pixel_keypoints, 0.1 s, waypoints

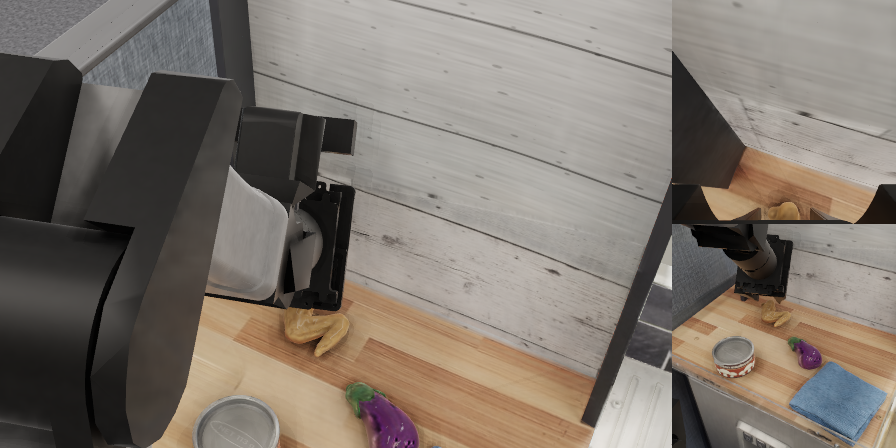R -33 56 760, 11 -3 99, 99 12 -11, 41. Camera 612, 0 -70 -71

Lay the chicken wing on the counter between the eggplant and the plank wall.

R436640517451616511475621517
